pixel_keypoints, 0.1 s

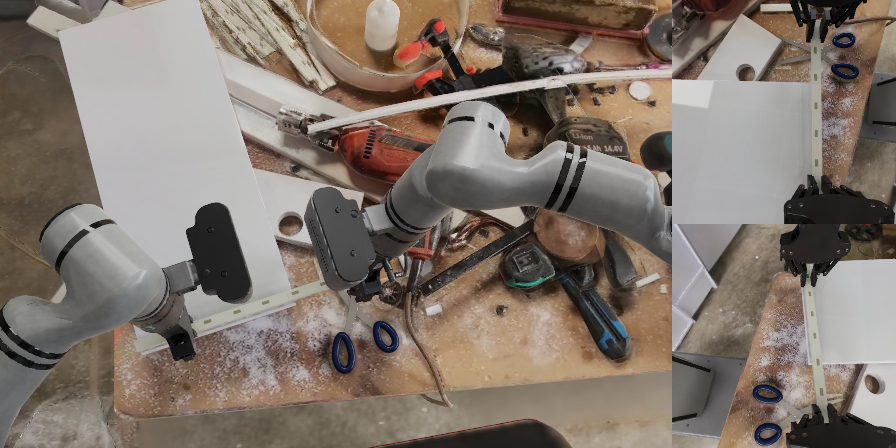R 10 66 876, -33 40 85, -33 -90 30, 12. L -178 123 842, 1 31 95, 32 90 -30, 12. Camera 942, 0 -32 -95

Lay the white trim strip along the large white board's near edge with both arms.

R545523505511590507506568503 L328625505355665507351642503
